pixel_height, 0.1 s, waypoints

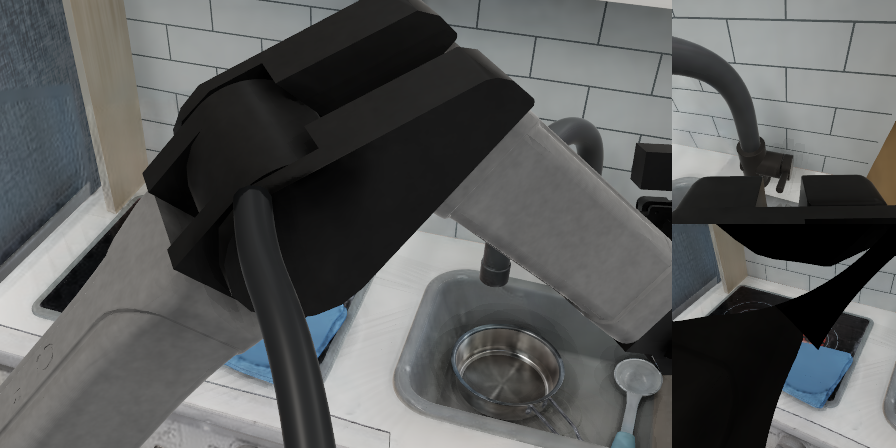R 247 449 513, 8 31 95, 100 1 -9, 3. Camera 570, 0 60 80, 100 0 0

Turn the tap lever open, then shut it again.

R618298105497499501501
